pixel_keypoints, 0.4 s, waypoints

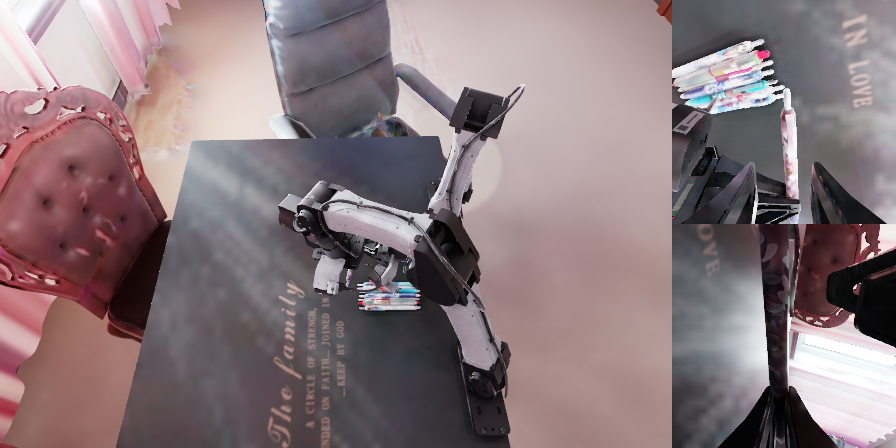R 57 50 1007, -92 -8 39, -32 -45 -83, 10. L 29 88 950, 28 45 85, -92 -13 37, 36. Camera 948, 0 -57 -82

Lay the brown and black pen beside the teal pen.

R572539502525533498522528503 L498515519503547516523550519
